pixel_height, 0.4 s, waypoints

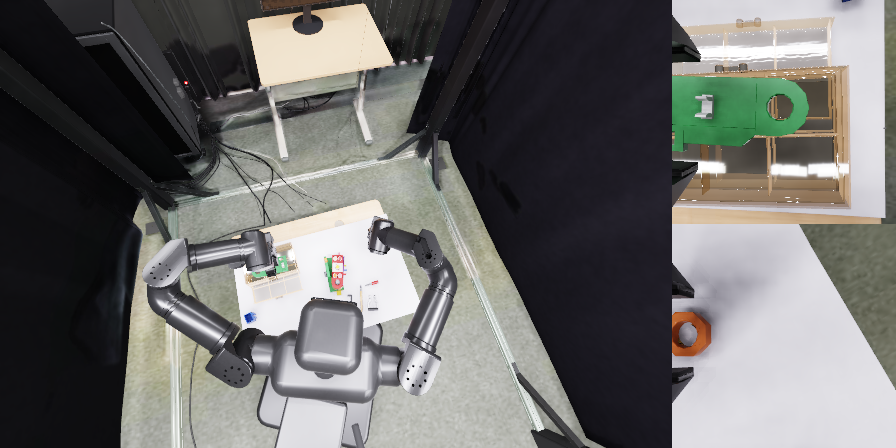R 209 1245 400, 0 100 0, -25 0 -97, 51. L -252 1128 277, -1 100 0, -24 0 97, 76. Camera 1294, 2 92 38, 100 -2 0

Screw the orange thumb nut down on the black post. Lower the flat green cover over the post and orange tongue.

R374247035500500500499 L273266149500500500501
